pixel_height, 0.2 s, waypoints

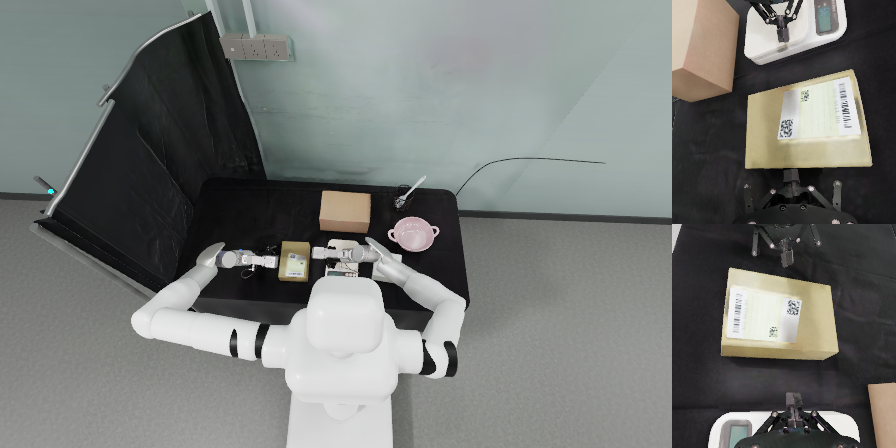R -39 1310 570, -62 74 27, 3 -31 95, 0. L -232 1310 574, 62 70 34, -4 46 -89, 0. Camera 1377, 1 87 49, 100 -1 0

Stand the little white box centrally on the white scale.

R333258078502501500500 L284255085501502499500
